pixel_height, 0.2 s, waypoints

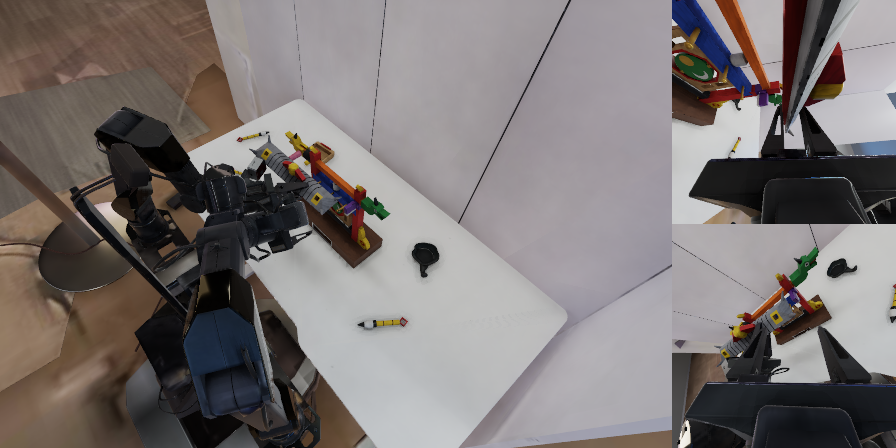R -72 589 426, 62 50 60, 29 57 -77, 69. L -76 628 531, 96 1 27, 5 -99 -14, 24. Camera 900, 0 82 57, 100 0 0

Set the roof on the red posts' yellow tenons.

R296216319504492493501 L312178290493502497476
